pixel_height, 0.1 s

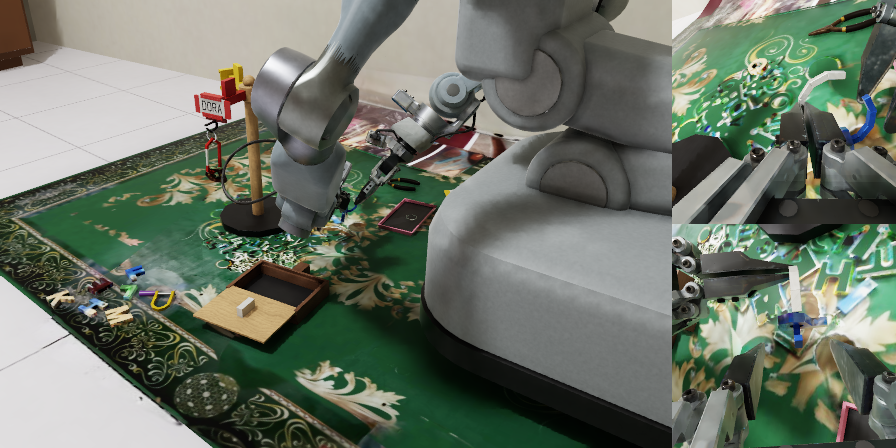R 48 623 1254, -65 74 -20, 18 41 90, 49. L -3 606 1262, 17 37 91, 89 33 -30, 3. Camera 696, 0 48 88, 100 1 0

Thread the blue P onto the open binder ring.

R365194087500500500501 L337192090500500500497
